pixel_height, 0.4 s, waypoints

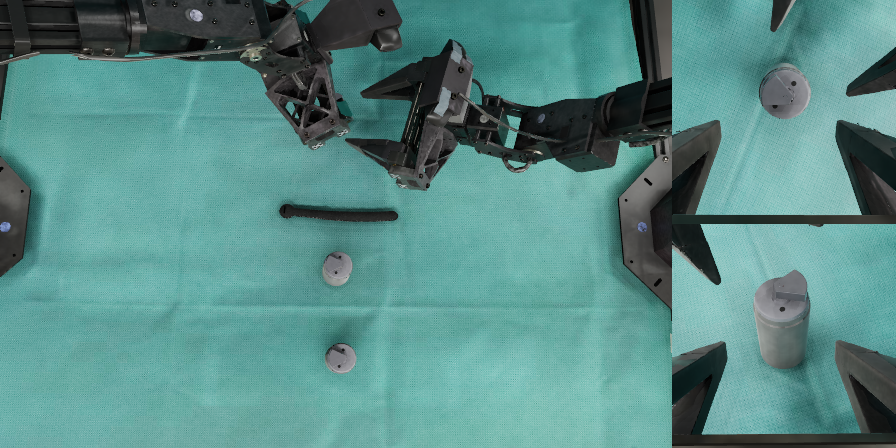R 68 739 298, -86 45 26, 29 0 96, 61. L 16 694 307, 33 94 11, 38 -2 -92, 64. Camera 794, 5 98 22, 100 -5 0

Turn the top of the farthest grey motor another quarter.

R363124032508500524497 L339091102489492530496
